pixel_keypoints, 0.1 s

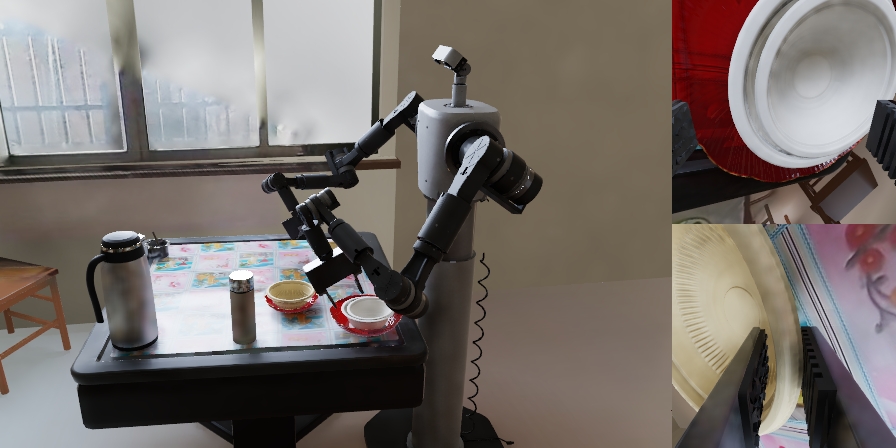R -73 84 2198, 49 87 8, -77 39 52, 15. L 31 205 1682, 41 82 40, 87 -48 10, 80. Camera 878, 0 -94 -34

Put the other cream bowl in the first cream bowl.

R465492500485530499476537501 L494557500
